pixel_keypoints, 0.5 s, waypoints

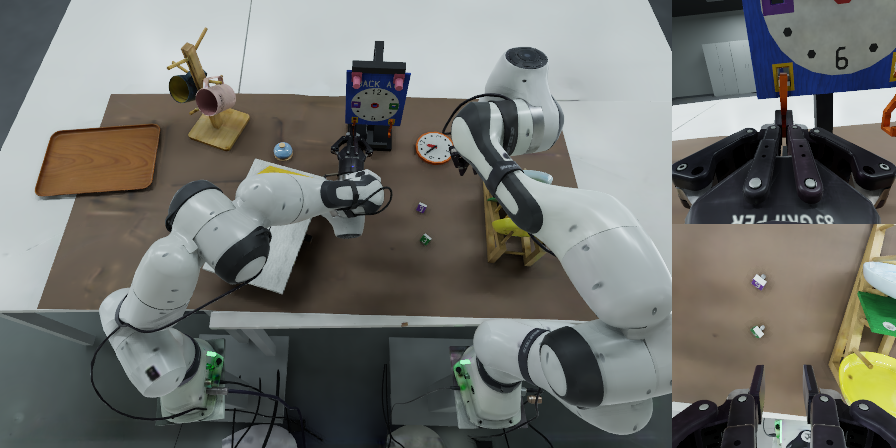R 322 -132 1012, 0 44 90, 99 -10 5, 30. L 51 -287 1273, 5 -94 35, 100 7 7, 7. Camera 1145, 0 -44 -90

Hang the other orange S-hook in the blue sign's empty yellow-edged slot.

R648373500623420500641418500 L515413506520362505514361506
